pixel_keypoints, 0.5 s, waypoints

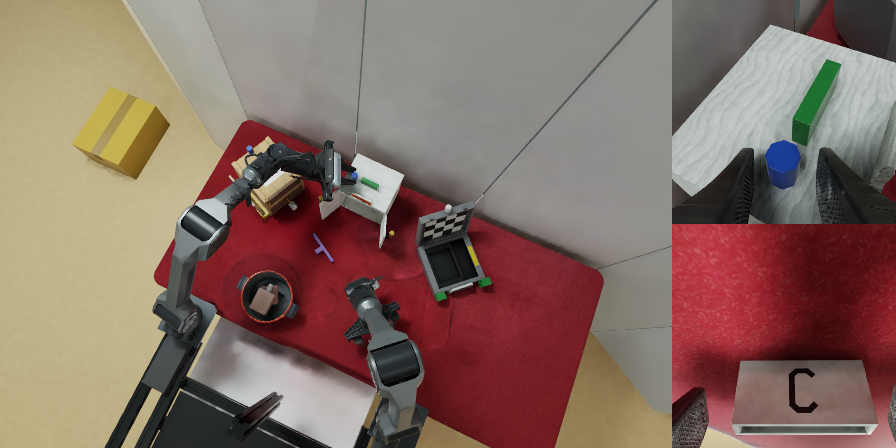R 115 303 1217, 26 62 74, 86 -50 13, 87. L 42 -130 1181, 86 13 49, 0 97 -25, 30. Camera 1290, -1 -27 -96

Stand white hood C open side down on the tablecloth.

R534634507525681506560648506 L477414501516433503516420498
